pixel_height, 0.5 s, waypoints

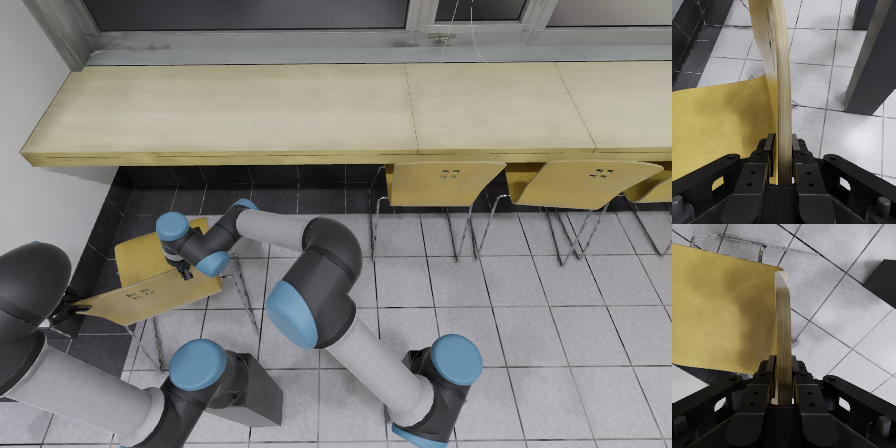R -486 1031 493, -26 97 3, 52 17 -84, 11. L -758 1029 381, 53 81 26, 21 17 -96, 12. Camera 1090, 0 84 54, 100 1 0

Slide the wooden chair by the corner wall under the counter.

R188266065500502500489 L089299062501501500488
